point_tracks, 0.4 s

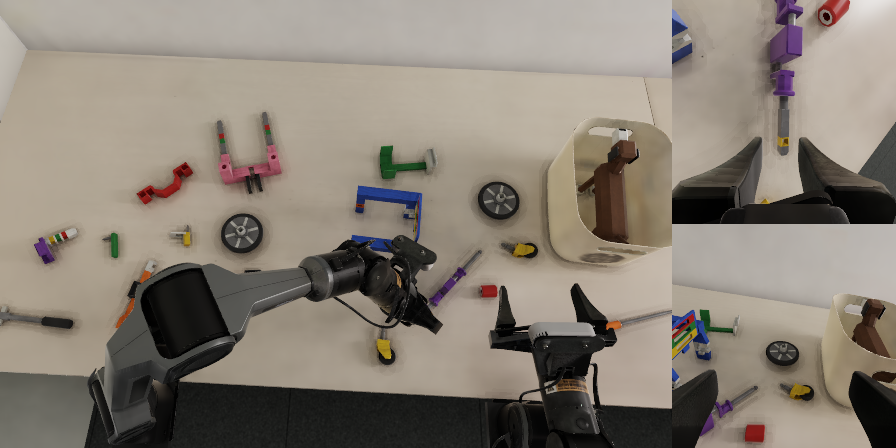R 298 103 709, 4 -79 61, 99 -4 -11, 95. L 132 147 831, 44 40 80, 66 46 -59, 26. Camera 878, 0 -37 -93
0: (559.4, 374.4, 0.636)
1: (499.1, 295.0, 0.716)
2: (580.7, 293.3, 0.703)
10: (387.8, 288.8, 0.735)
11: (422.9, 317.2, 0.818)
12: (402.6, 302.0, 0.845)

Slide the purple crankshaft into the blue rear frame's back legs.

0: (567.7, 371.2, 0.623)
1: (508.8, 291.1, 0.709)
2: (591.9, 294.3, 0.694)
10: (400.9, 304.3, 0.717)
11: (425.4, 329.5, 0.811)
12: (404.9, 311.6, 0.833)
